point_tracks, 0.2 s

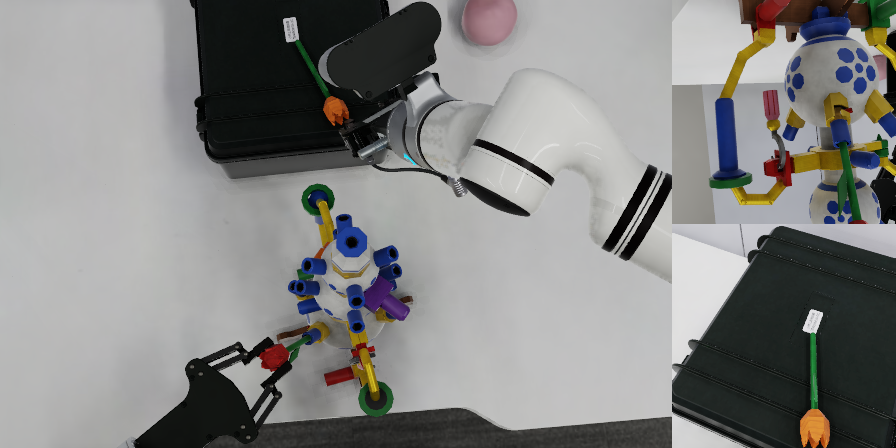R 36 -105 848, -25 -18 95, 85 -51 12, 36. L -62 127 775, 76 -62 19, -64 -75 14, 23. Camera 977, 0 -27 -96
0: (411.7, 127.8, 0.734)
1: (348.4, 132.9, 0.844)
2: (395.4, 105.5, 0.851)
10: (164.1, 449.4, 0.752)
11: (254.1, 344.1, 0.778)
12: (283.8, 380.6, 0.771)

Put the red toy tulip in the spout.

0: (389.0, 121.3, 0.748)
1: (328.5, 127.1, 0.858)
2: (375.3, 100.2, 0.866)
10: (164.1, 449.6, 0.752)
11: (246.9, 335.4, 0.779)
12: (291.2, 389.8, 0.770)
